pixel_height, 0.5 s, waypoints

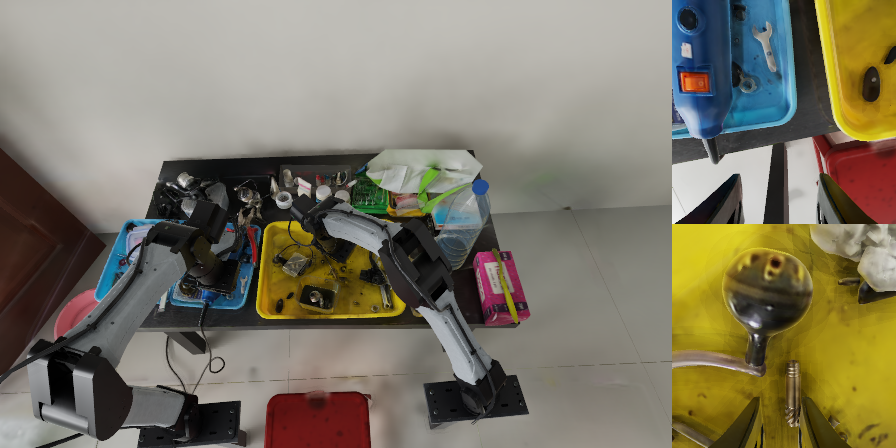R -15 905 500, 15 97 21, 81 0 -58, 20. L -268 773 351, 2 99 13, 98 0 -20, 38. Camera 925, -2 84 55, 100 3 0

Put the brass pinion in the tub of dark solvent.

R342255010498498498499 L224284153500500500499
